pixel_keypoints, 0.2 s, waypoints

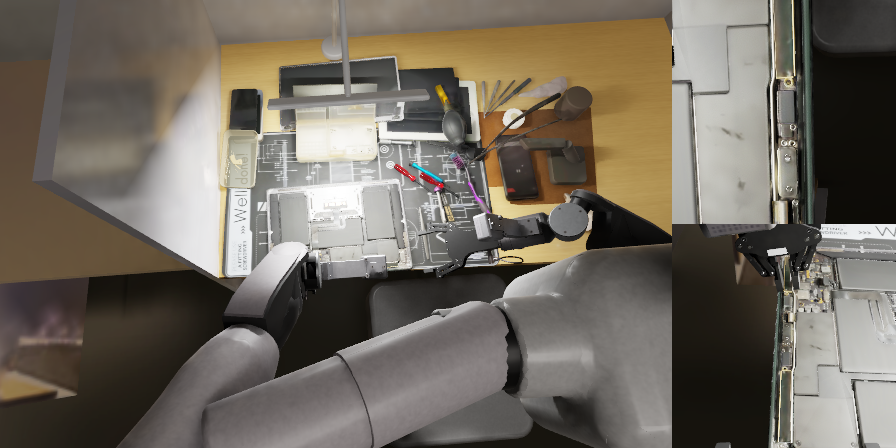R 186 56 828, -87 23 44, -11 -95 28, 70. L -56 105 887, 2 10 99, 8 99 -10, 11. Camera 899, 0 -29 -96

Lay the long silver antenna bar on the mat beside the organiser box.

R651522500595575499587507501 L469573500475578501474565499
